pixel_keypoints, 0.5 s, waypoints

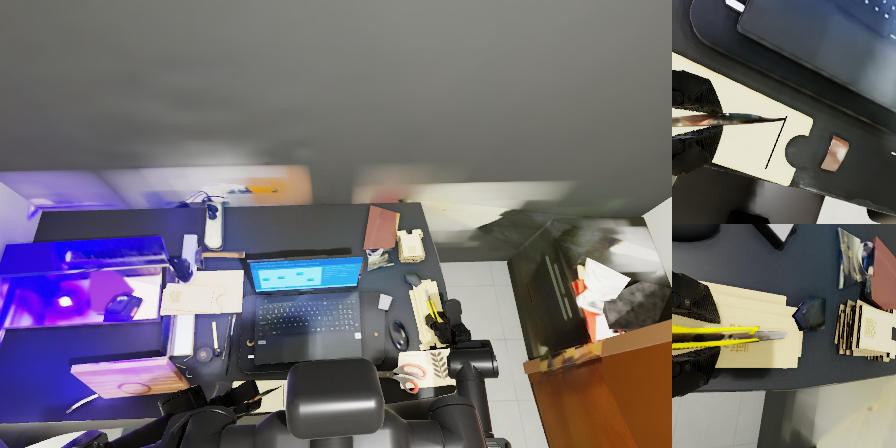R 349 323 1437, -12 -16 98, 98 -18 9, 26. L -257 568 1327, 38 23 90, 45 80 -39, 12. Camera 1467, 0 -43 -90

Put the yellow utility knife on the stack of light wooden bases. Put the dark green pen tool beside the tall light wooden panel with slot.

R611656500594636501602635500 L399767501422762503420754499
